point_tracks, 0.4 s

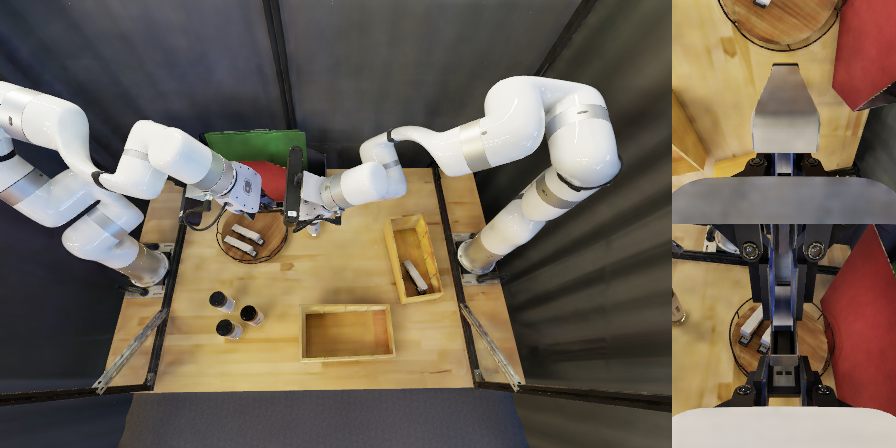R -127 -41 819, -70 16 70, 3 -97 25, 23. L -177 -51 781, 35 26 90, 3 -96 26, 12. Camera 1002, 0 -43 -90
0: (317.8, 198.8, 0.735)
1: (287.4, 216.4, 0.813)
2: (288.5, 201.1, 0.824)
10: (235.5, 186.5, 0.673)
11: (266.7, 197.9, 0.785)
12: (265.6, 209.8, 0.777)

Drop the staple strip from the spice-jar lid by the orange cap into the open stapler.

0: (317.7, 198.9, 0.735)
1: (287.7, 212.4, 0.816)
2: (288.3, 205.2, 0.822)
10: (236.9, 187.1, 0.676)
11: (267.5, 200.4, 0.787)
12: (266.8, 207.9, 0.782)
